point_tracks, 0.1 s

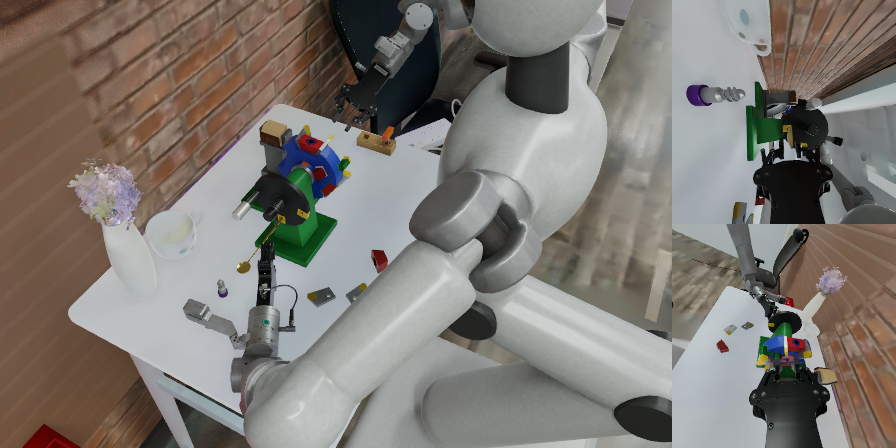R 17 -214 1211, -58 80 -12, -81 -59 -1, 25. L -132 57 1160, 0 -78 63, -4 -63 -78, 20. Camera 983, 0 -68 -73
0: (377.7, 74.9, 1.225)
1: (352.9, 126.4, 1.211)
2: (335.4, 113.6, 1.211)
10: (264.7, 305.5, 1.084)
11: (267.8, 246.8, 1.144)
12: (270.5, 258.8, 1.175)

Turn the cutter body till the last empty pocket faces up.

0: (377.8, 75.0, 1.225)
1: (353.1, 126.6, 1.211)
2: (335.3, 113.5, 1.211)
10: (264.0, 304.8, 1.085)
11: (266.8, 246.2, 1.145)
12: (269.5, 258.0, 1.175)
